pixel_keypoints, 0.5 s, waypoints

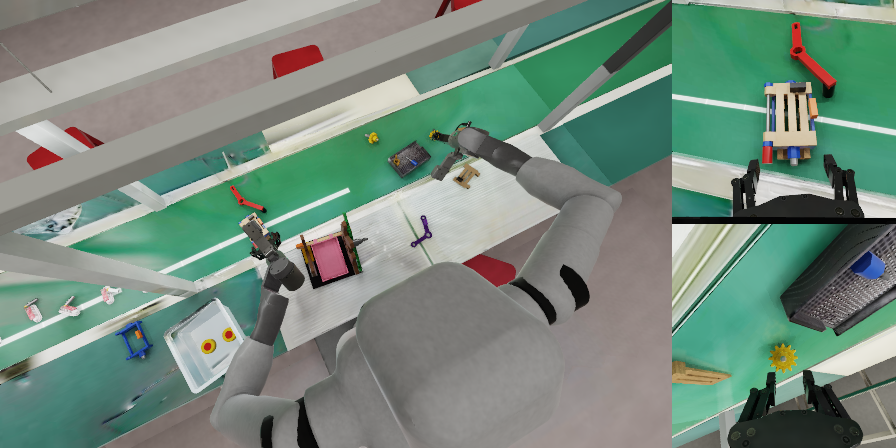R 382 -317 1093, -8 -32 94, -95 -26 -17, 30. L -243 60 987, -45 -30 84, 77 -61 19, 72. Camera 1014, 0 -29 -96

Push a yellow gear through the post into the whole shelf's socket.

R617376499609377500595369498 L432539531436505529411531528
